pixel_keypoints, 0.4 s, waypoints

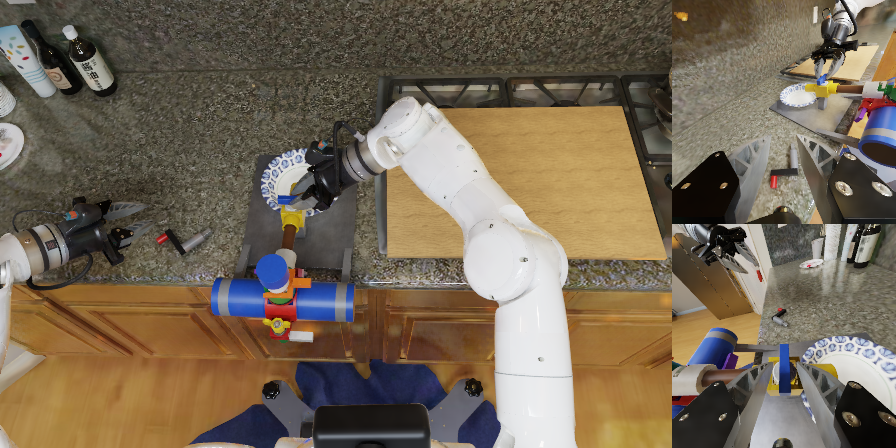R -85 -54 1054, -75 37 54, 10 -75 66, 28. L -364 -19 1000, 65 -32 69, 62 75 -24, 33. Camera 1031, -7 -48 -87

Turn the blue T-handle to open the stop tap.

R500426506455474507459453503 L254515500322502499306468501
